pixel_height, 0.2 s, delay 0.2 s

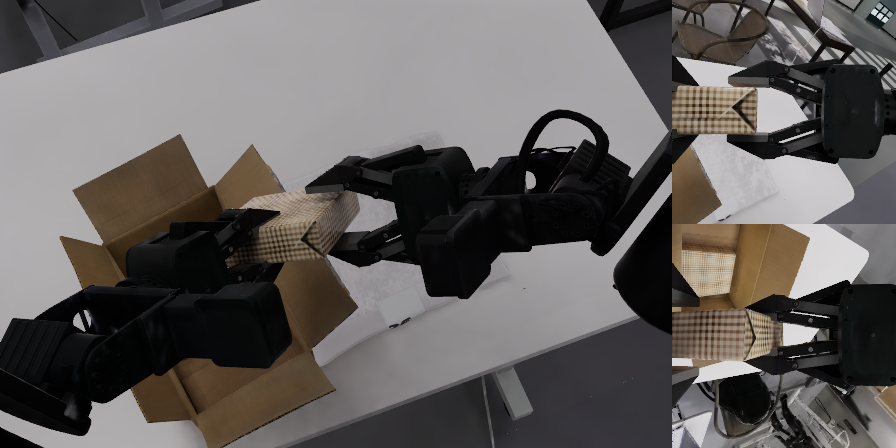R -5 636 314, -87 47 17, -22 -67 71, 46. L -60 630 288, 54 52 66, 24 66 -71, 23. Camera 926, 0 90 43, 100 0 0

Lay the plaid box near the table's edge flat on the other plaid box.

R384215309500500500508 L264238296500500500496
